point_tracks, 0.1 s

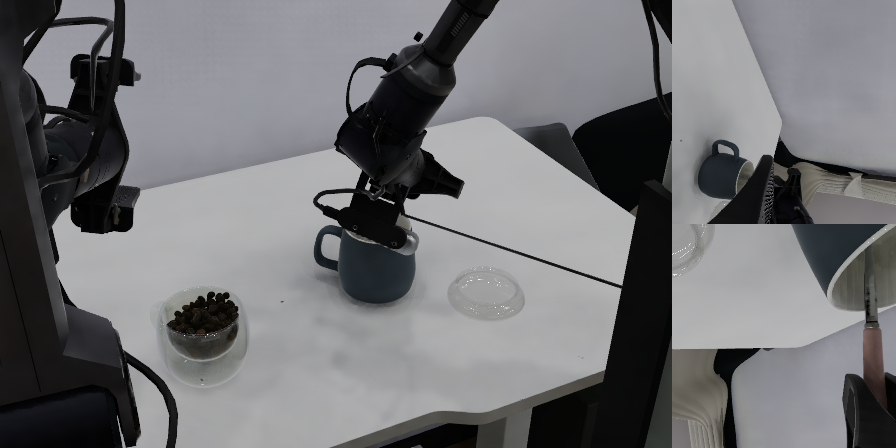R 84 -56 1092, 21 9 97, -90 -37 23, 11. L -193 -82 849, 14 -25 96, 6 -96 -26, 99. Camera 669, 0 -85 -53
0: (392.3, 160.0, 0.975)
1: (419.4, 181.1, 1.089)
2: (395.4, 171.7, 1.095)
10: (69.7, 158.3, 0.734)
11: (124.3, 68.2, 0.834)
12: (124.3, 197.6, 0.865)

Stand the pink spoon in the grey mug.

0: (390.6, 165.0, 0.975)
1: (428.4, 190.8, 1.086)
2: (381.3, 172.1, 1.099)
10: (70.0, 157.9, 0.734)
11: (124.2, 67.7, 0.834)
12: (124.4, 197.5, 0.865)
